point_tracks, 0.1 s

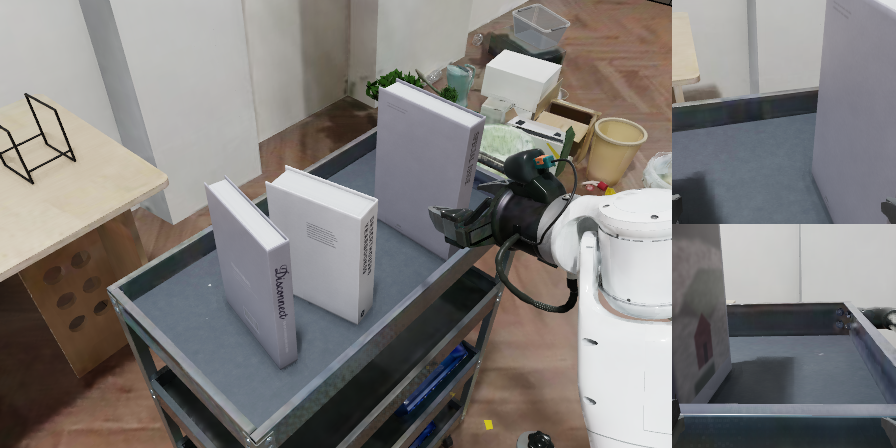R 328 -13 920, -74 -40 53, 67 -47 58, 78. L 159 -28 701, -45 -24 86, 86 -36 35, 78. Camera 678, 0 -74 -67
0: (603.5, 247.0, 0.856)
1: (517.9, 230.3, 0.891)
2: (544.8, 203.6, 0.948)
10: (532.1, 224.6, 0.597)
11: (490.0, 189.3, 0.718)
12: (430.1, 215.6, 0.683)

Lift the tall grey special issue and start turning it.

10: (565.6, 196.9, 0.632)
11: (510.9, 161.4, 0.747)
12: (459.5, 188.2, 0.705)
